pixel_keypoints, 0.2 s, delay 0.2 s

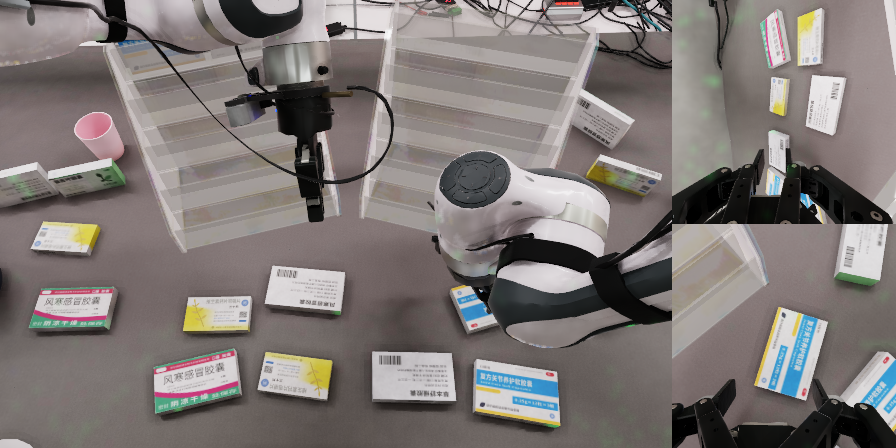R 225 106 786, 24 44 87, 54 68 -50, 88. L -28 -20 689, 10 94 32, 3 -33 94, 29. Camera 799, -4 -52 -86

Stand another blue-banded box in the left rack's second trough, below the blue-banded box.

R648564496632563496667646494 L470355500482473497479487503
